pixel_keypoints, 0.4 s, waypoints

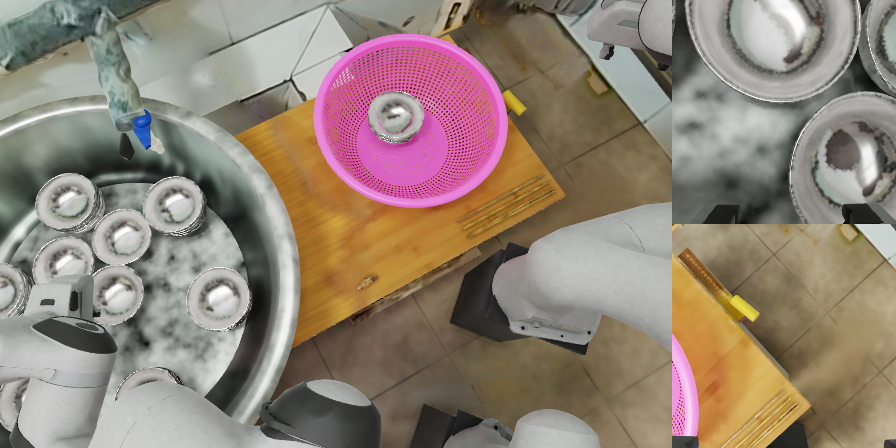R 483 -267 762, 2 28 96, 97 23 -8, 78. L -442 192 864, 1 10 100, -1 -100 10, 44. Camera 995, 0 -29 -96

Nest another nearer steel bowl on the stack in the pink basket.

R848172500 L217671500258631499256680501
